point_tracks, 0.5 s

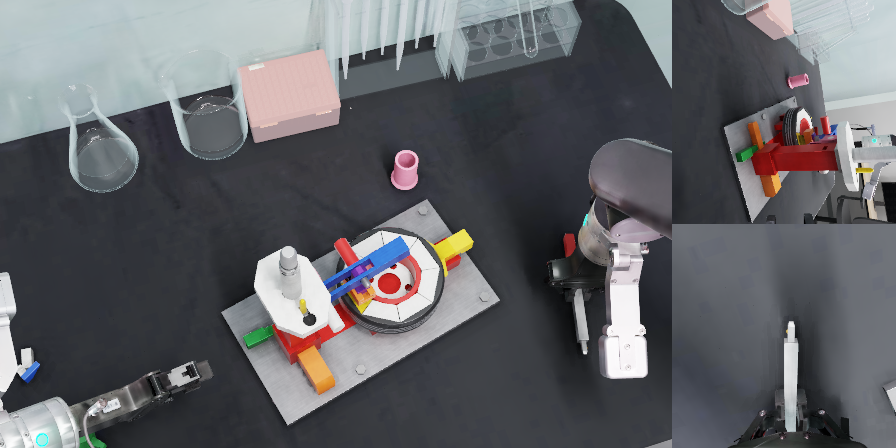R 283 78 1151, 1 43 90, -100 3 0, 11. L -147 157 1000, 77 -23 59, 47 -42 -78, 27. Camera 1089, 0 -44 -90
0: (602.1, 248.4, 1.042)
1: (591.2, 290.3, 1.151)
2: (564.9, 291.0, 1.151)
10: (81.6, 419.5, 0.929)
11: (199.3, 371.6, 0.982)
12: (182.8, 385.3, 1.018)

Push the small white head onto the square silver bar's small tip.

0: (610.5, 230.4, 1.006)
1: (593.2, 275.1, 1.115)
2: (575.5, 275.5, 1.115)
10: (81.7, 419.6, 0.929)
11: (199.2, 371.7, 0.982)
12: (182.9, 385.2, 1.018)
